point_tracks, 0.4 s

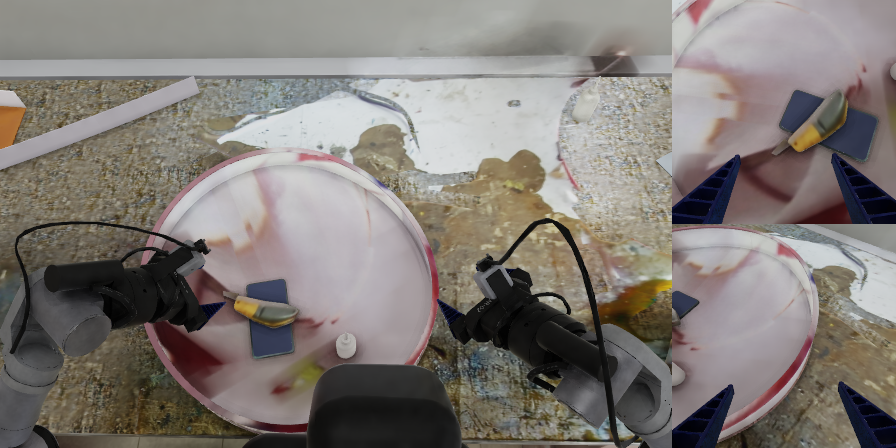R 214 107 930, -48 -34 81, 78 -59 22, 91. L -223 108 961, 53 -4 85, 55 77 -31, 81. Camera 1050, -3 -47 -88
0: (512.8, 319.6, 0.833)
1: (437.0, 306.1, 0.918)
2: (484.0, 266.6, 0.943)
10: (155.2, 295.2, 0.859)
11: (224.1, 308.2, 0.945)
12: (196.7, 262.3, 0.976)

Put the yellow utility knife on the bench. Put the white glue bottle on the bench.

0: (486.4, 322.9, 0.829)
1: (414.6, 330.1, 0.914)
2: (450.7, 280.6, 0.947)
10: (165.8, 281.9, 0.881)
11: (226.4, 312.3, 0.960)
12: (213.7, 261.2, 0.997)
